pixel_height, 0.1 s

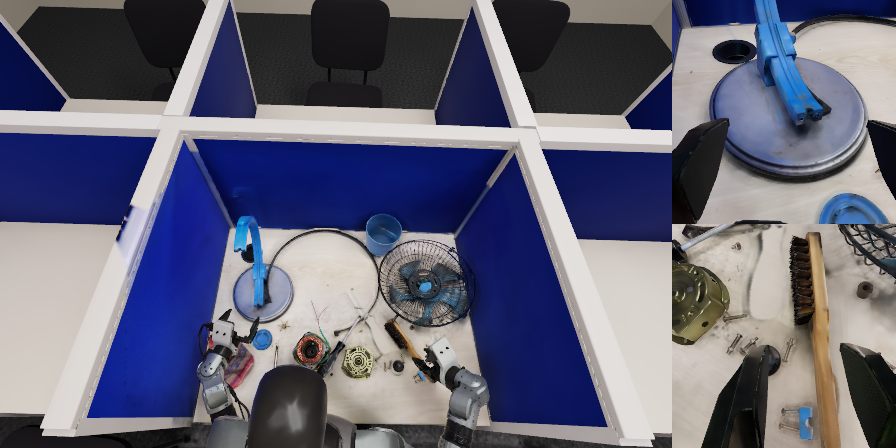R 248 968 138, -49 70 53, 84 20 51, 39. L -251 967 242, 29 32 90, 96 -6 -28, 82. Camera 1059, 1 87 49, 100 -1 0

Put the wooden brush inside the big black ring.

R421356083499498500499
